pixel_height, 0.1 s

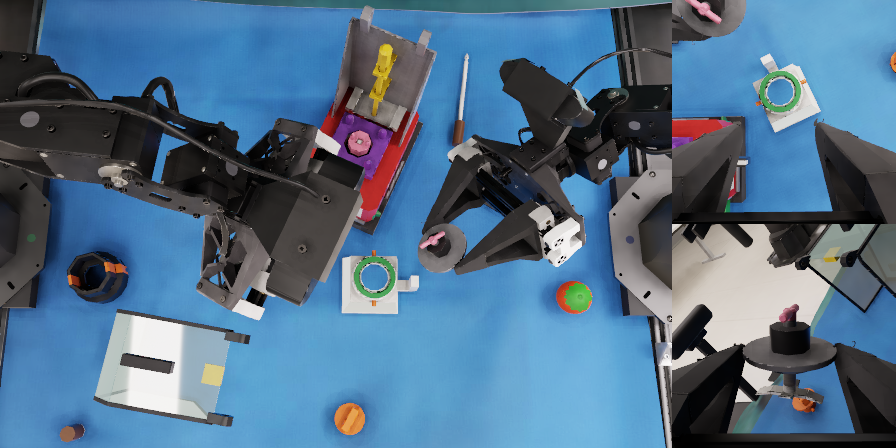R 115 555 106, -81 11 -58, -46 51 73, 48. L -3 507 95, 57 81 -14, -41 12 -90, 39. Camera 790, 1 97 22, 100 -1 0

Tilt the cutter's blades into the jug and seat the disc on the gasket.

R423252235498494501458 L325247283500500500499
